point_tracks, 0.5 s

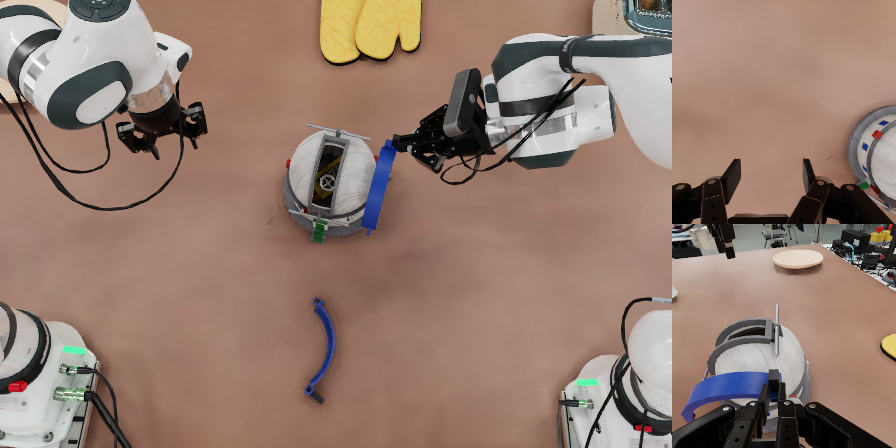R 125 -147 1033, -77 3 63, 28 -88 38, 13. L -282 -133 995, 0 37 93, 95 -28 11, 65. Camera 1090, 0 -38 -92
0: (464.4, 135.2, 0.957)
1: (402.1, 151.4, 1.027)
2: (406.3, 136.4, 1.039)
10: (155.6, 111.0, 0.883)
11: (199.2, 142.3, 0.999)
12: (151.7, 154.9, 0.990)

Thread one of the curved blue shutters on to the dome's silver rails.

0: (454.3, 131.0, 0.957)
1: (393.9, 145.1, 1.030)
2: (396.4, 136.0, 1.037)
10: (155.7, 111.0, 0.883)
11: (199.2, 142.3, 0.999)
12: (151.8, 154.9, 0.990)
